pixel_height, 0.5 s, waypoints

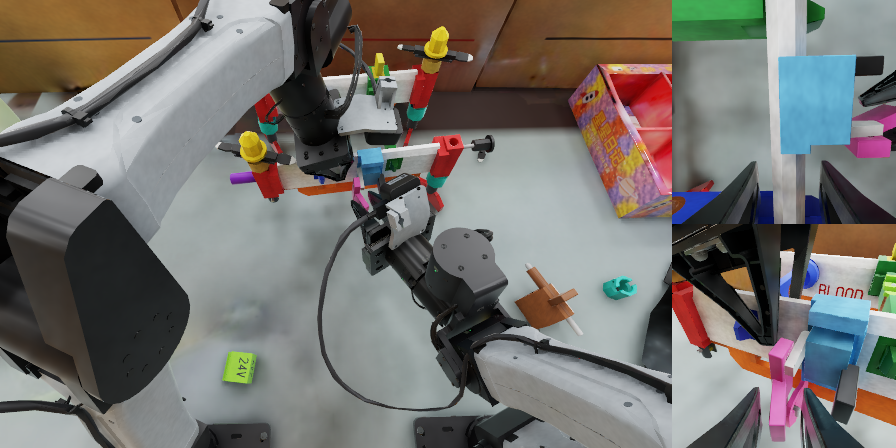R 42 425 237, -52 19 83, 85 -1 53, 27. L 1 404 295, 27 96 8, 12 5 -99, 38. Camera 553, 0 90 43, 100 0 0

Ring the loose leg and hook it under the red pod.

R379224128498500499501 L322140208501499500541
